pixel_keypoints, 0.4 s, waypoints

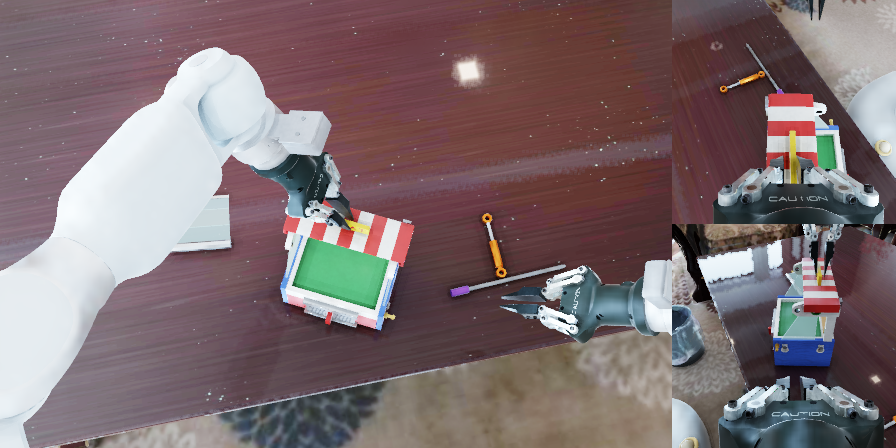R 227 103 1000, -74 5 67, 26 -90 35, 12. L 15 -3 1033, 48 45 75, -29 89 -35, 15. Camera 1148, 0 -36 -93

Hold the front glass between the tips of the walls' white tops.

R758620500669636499673598501 L465431497507511498514481497
